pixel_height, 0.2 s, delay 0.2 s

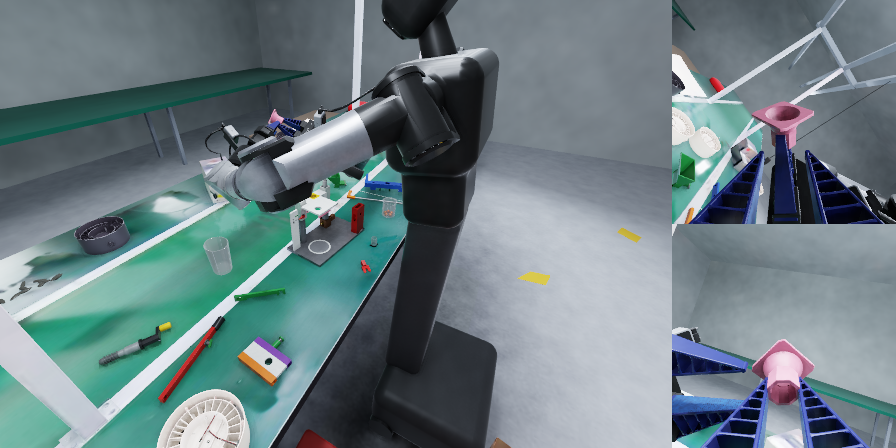R -182 269 990, -88 -46 11, 27 -30 92, 27. L -191 279 955, 27 -30 92, 39 -84 -39, 40. Camera 644, 0 56 83, 100 0 0

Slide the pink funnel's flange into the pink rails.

R280121376500500500473 L277125370500500500499
